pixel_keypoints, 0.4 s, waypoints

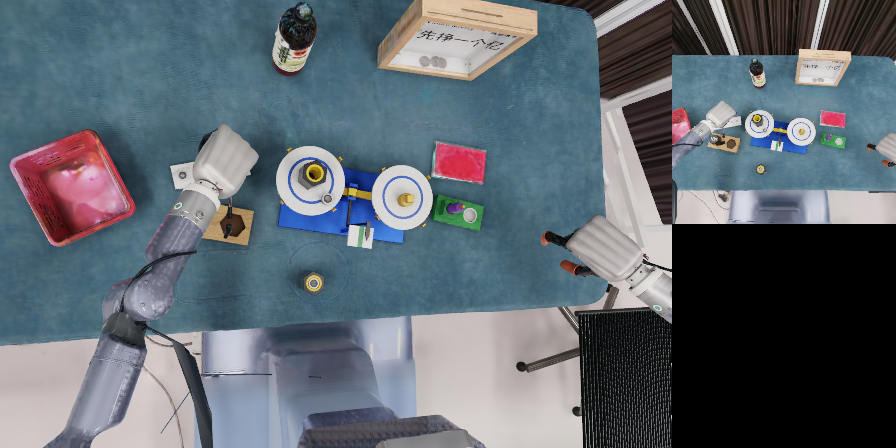R 417 56 874, -41 23 88, -69 -71 -14, 48, tips -15 90 129, -26 136 140, -29 76 89, -43 78 74, -58 79 61. L -200 -99 819, -23 6 97, 61 -77 19, 13, tips 4 98 113, 25 112 140, 23 80 76, 40 82 68, 57 81 60. Camera 894, 25 -5 -97

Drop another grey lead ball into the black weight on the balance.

R778525500730563500706523499t500501499i500500500 L457394393451410407441420409t500500500
